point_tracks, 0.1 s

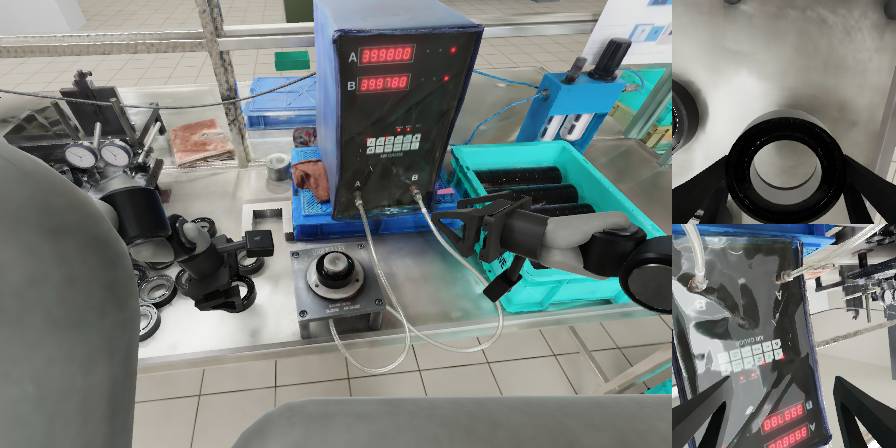R 176 -18 505, -62 -28 73, -78 31 -54, 63. L -179 118 588, 25 63 74, 26 69 -67, 67. Base. Camera 564, 0 -70 -71
0: (535.2, 237.0, 0.417)
1: (467.1, 204.7, 0.527)
2: (434.8, 220.7, 0.482)
10: (197.0, 252.7, 0.500)
11: (236.3, 312.0, 0.559)
12: (233.5, 271.5, 0.618)
base: (0.000, 0.000, 0.000)

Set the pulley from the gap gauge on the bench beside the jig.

0: (544.3, 236.8, 0.412)
1: (481.2, 211.2, 0.531)
2: (444.6, 218.6, 0.489)
10: (199.1, 260.5, 0.510)
11: (237.2, 315.1, 0.574)
12: (234.8, 279.7, 0.625)
